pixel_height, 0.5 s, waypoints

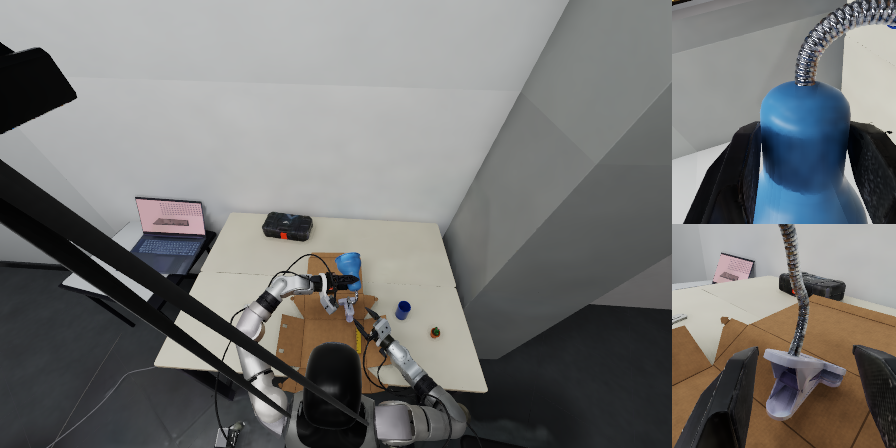R 93 876 389, -65 -2 76, 76 -5 65, 55. L 57 718 427, 95 26 18, -29 94 17, 45. Camera 1034, 0 72 69, 100 0 0

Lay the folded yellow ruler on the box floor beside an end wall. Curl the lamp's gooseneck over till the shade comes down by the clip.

R356307164501497499485 L353283316500500500455
